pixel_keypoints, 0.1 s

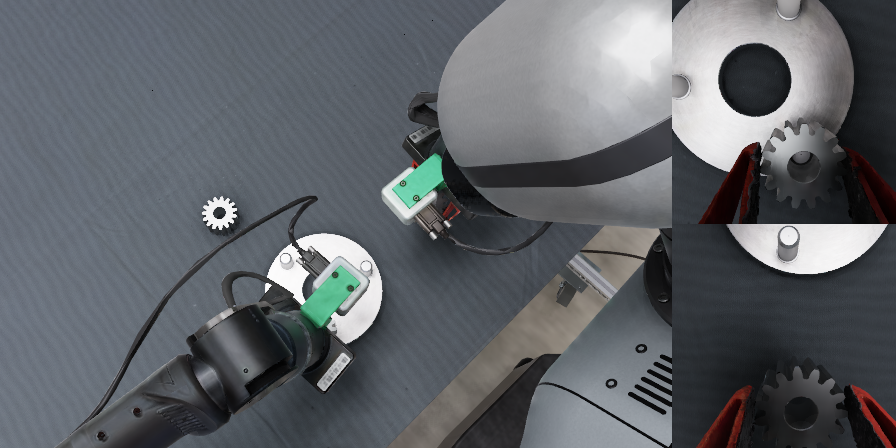R 105 -24 779, -26 49 83, -63 -74 24, 42. L -22 118 757, 22 5 97, 75 62 -21, 42. Camera 805, 0 -31 -95

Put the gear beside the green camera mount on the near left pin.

R639373500607491502579445498 L448680508497681508464639504
